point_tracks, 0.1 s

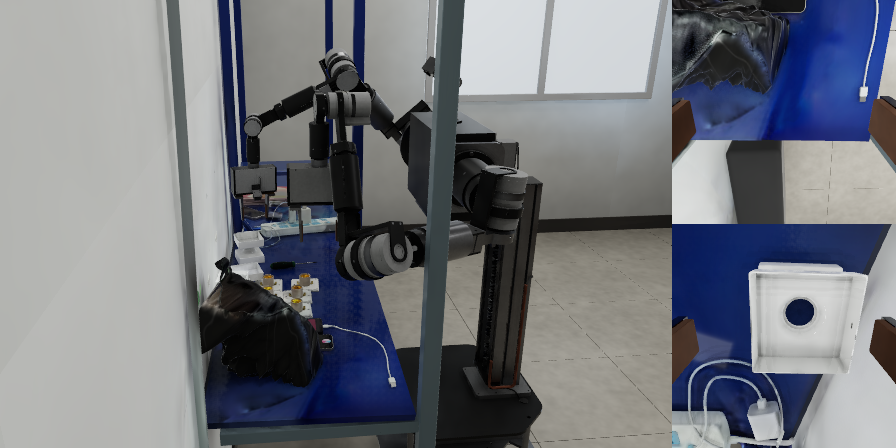R -268 -29 2065, -2 94 34, -93 11 -35, 74. L -38 26 1416, -1 94 35, 100 -2 8, 74. Camera 847, 0 -94 -34
0: (253.9, 180.3, 2.024)
1: (268.5, 213.8, 2.081)
2: (240.7, 216.7, 2.049)
10: (319.3, 184.6, 1.374)
11: (340.0, 235.0, 1.419)
12: (298.5, 235.9, 1.412)

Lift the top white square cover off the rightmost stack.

0: (254.6, 189.0, 2.042)
1: (269.8, 221.9, 2.099)
2: (242.1, 225.1, 2.069)
